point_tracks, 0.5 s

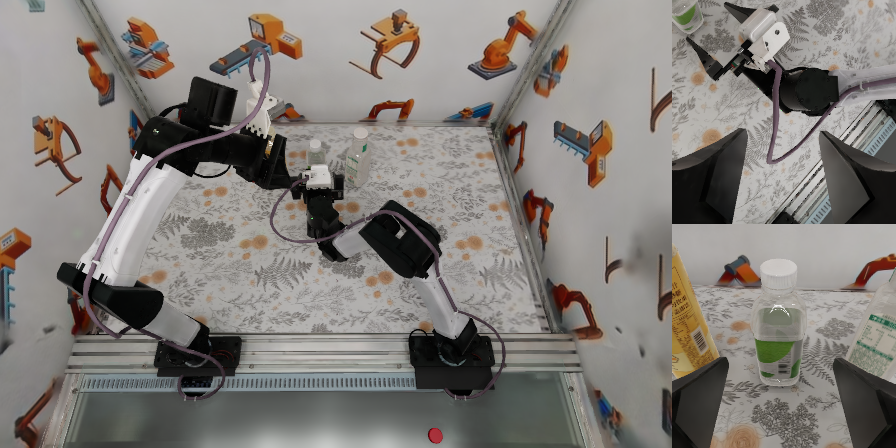R -52 -134 1018, -4 -90 43, 100 -4 1, 86. L -117 -101 751, 64 -1 77, 69 44 -58, 60. Camera 944, 1 -49 -87
0: (318.3, 214.1, 0.966)
1: (298.2, 176.2, 1.017)
2: (336.5, 174.5, 1.018)
10: (227.3, 167.9, 0.659)
11: (290.5, 181.8, 0.728)
12: (267.1, 167.5, 0.774)

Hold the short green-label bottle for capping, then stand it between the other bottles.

0: (318.3, 214.0, 0.961)
1: (297.6, 175.8, 1.010)
2: (336.3, 174.0, 1.012)
10: (227.3, 167.9, 0.659)
11: (290.6, 181.8, 0.728)
12: (267.1, 167.5, 0.774)
